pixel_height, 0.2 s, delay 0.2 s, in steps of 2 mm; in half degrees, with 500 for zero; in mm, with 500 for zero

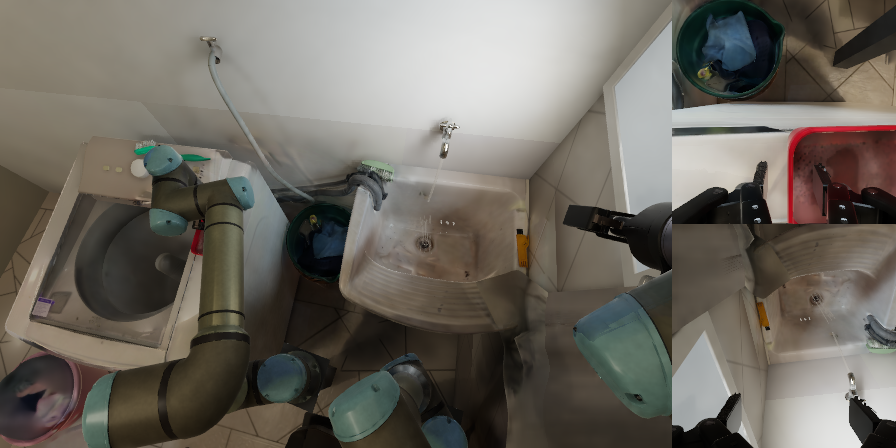R 338 488 186, 13 89 44, -94 -3 33, 87. L -453 922 417, -1 100 -4, -19 -4 -98, 40. Camera 1525, -9 92 39, 100 10 0

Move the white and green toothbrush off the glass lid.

R607227519500500500501 L215218309500500500493
